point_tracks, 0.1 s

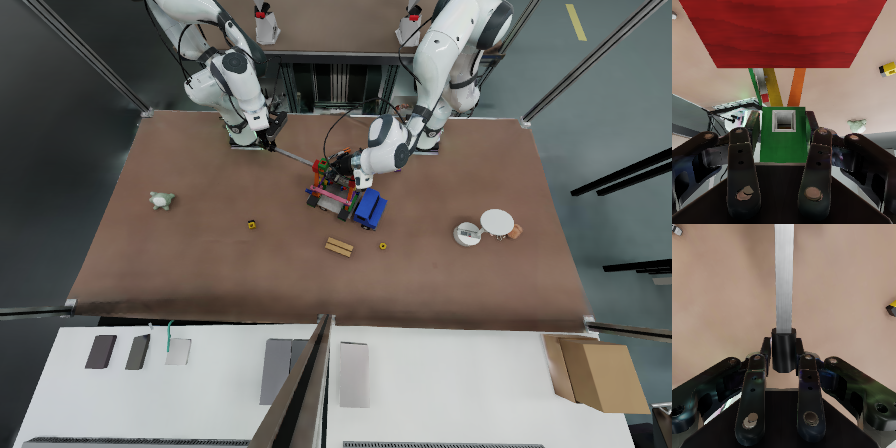R -284 -339 927, 0 34 94, -44 84 -30, 24. L -33 -225 886, -64 -6 77, -43 86 -29, 40. Camera 1053, 0 -31 -95
0: (261.9, 125.1, 0.814)
1: (273.7, 142.8, 0.933)
2: (268.3, 150.2, 0.920)
10: (347.8, 166.0, 0.794)
11: (325.0, 175.8, 0.877)
12: (331.3, 164.6, 0.895)

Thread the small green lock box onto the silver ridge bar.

0: (265.1, 125.8, 0.810)
1: (275.3, 145.6, 0.926)
2: (272.8, 149.0, 0.920)
10: (346.9, 165.5, 0.795)
11: (326.4, 171.5, 0.884)
12: (328.5, 167.7, 0.890)
